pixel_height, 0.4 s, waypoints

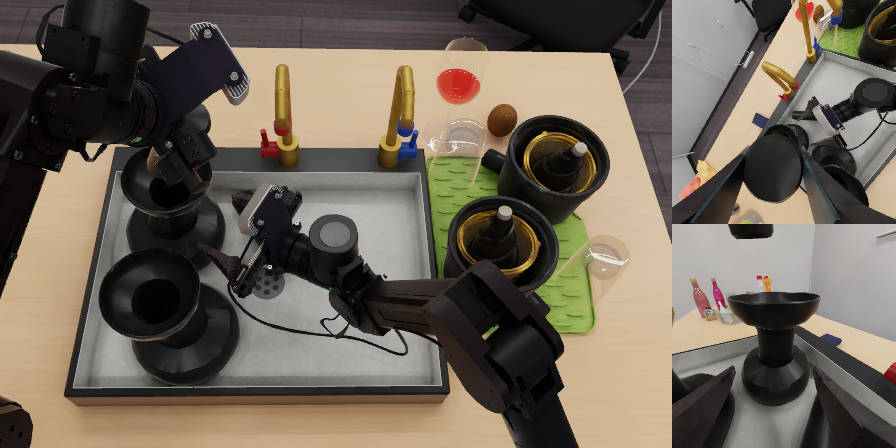R -137 753 432, -90 7 43, 44 2 90, 87. L -144 511 422, 24 77 59, 54 40 -74, 55. Camera 853, 3 87 50, 100 -3 0

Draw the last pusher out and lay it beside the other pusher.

R294254122498518499501 L224148325503525532459
